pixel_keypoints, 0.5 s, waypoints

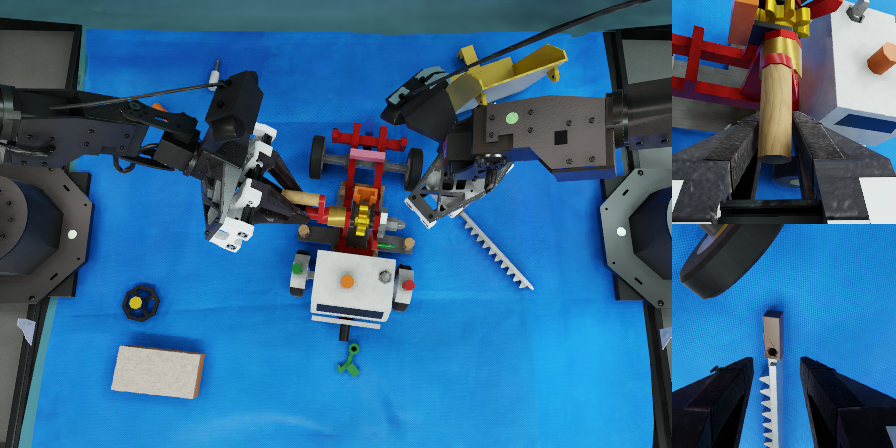R 163 -47 626, 9 16 98, 77 -63 3, 26. L -39 -17 543, 83 38 40, -9 81 -58, 13. Camera 657, 1 -23 -97

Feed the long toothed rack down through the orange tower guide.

R631423551603472542629439541 L372415500466489507468469493
